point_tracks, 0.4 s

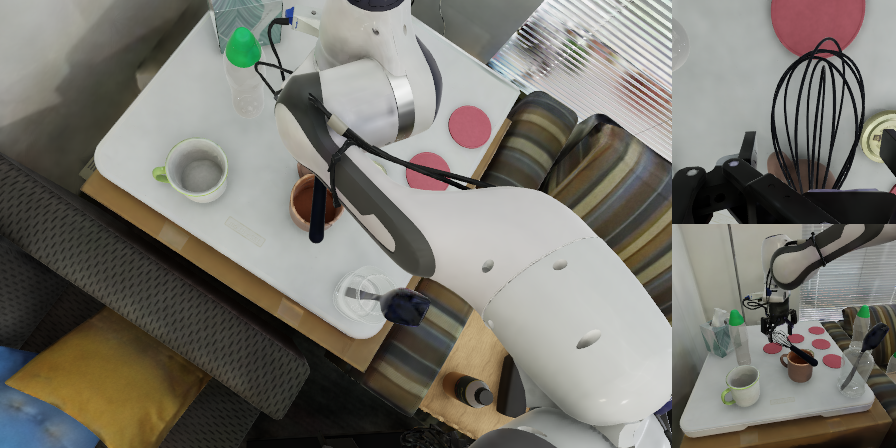R -15 -165 797, -15 19 97, 98 11 13, 88. Camera 852, 14 -17 -97
0: (338.1, 93.2, 0.681)
1: (294.9, 121.4, 0.790)
2: (358.2, 130.5, 0.804)

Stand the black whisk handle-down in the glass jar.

0: (336.2, 94.9, 0.688)
1: (305.9, 123.9, 0.801)
2: (345.4, 129.4, 0.809)
